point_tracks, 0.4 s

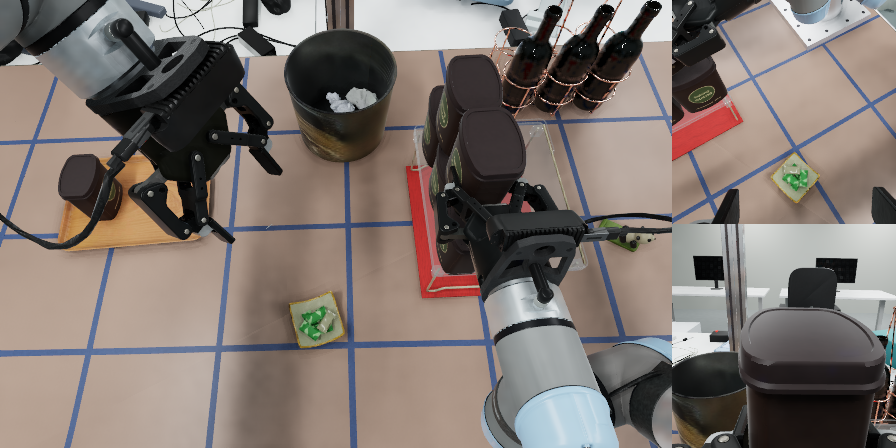R 184 -67 551, -5 -80 59, 100 -7 -2, 65. L -86 -19 450, 47 58 67, -49 80 -35, 87. Camera 804, -4 -42 -91
0: (505.8, 250.5, 0.480)
1: (446.2, 174.1, 0.552)
2: (513.1, 169.3, 0.550)
10: (171.3, 120.9, 0.371)
11: (224.5, 247.6, 0.432)
12: (281.3, 167.6, 0.469)

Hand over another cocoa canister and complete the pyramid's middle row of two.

0: (509.2, 252.0, 0.480)
1: (467.5, 173.2, 0.551)
2: (502.8, 171.6, 0.550)
10: (171.0, 121.0, 0.371)
11: (224.2, 247.8, 0.431)
12: (281.3, 167.5, 0.469)
